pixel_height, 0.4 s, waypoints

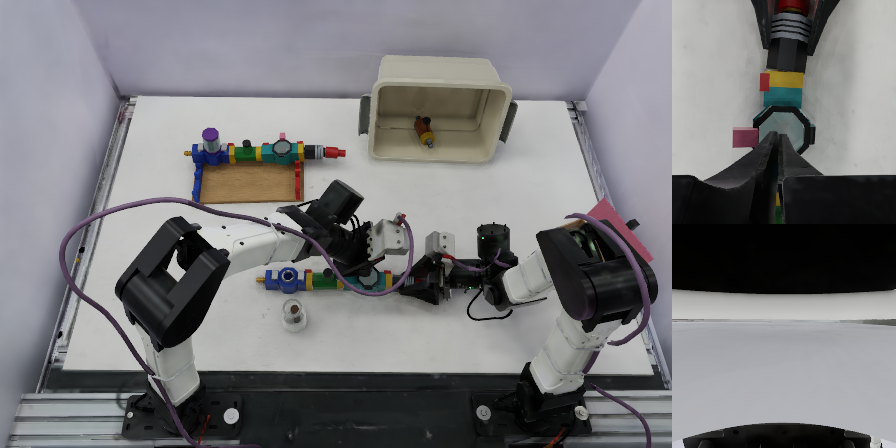R 149 930 436, -96 26 12, -12 0 -99, 32. L 70 892 442, 69 72 3, 5 0 -100, 0. Camera 954, 1 85 52, 100 -1 0

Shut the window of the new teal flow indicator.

R406282025500500500468 L367271049500503497500
